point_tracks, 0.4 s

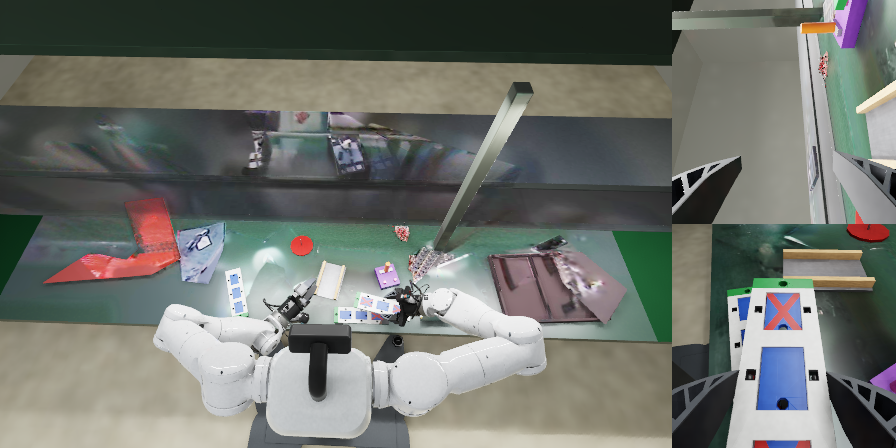R 192 312 1321, -72 18 67, 26 -83 49, 62. L -83 225 1311, 66 -65 38, 1 51 86, 77. Camera 1377, -1 -51 -86
0: (414.7, 306.2, 1.240)
1: (384.9, 317.3, 1.301)
2: (389.0, 296.7, 1.341)
10: (291.0, 308.1, 1.265)
11: (314.5, 288.9, 1.352)
12: (312.8, 279.4, 1.269)

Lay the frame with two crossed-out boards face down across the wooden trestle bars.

0: (414.6, 306.1, 1.240)
1: (385.3, 315.3, 1.305)
2: (388.6, 298.5, 1.338)
10: (291.8, 307.1, 1.264)
11: (315.5, 288.0, 1.350)
12: (314.0, 278.7, 1.267)
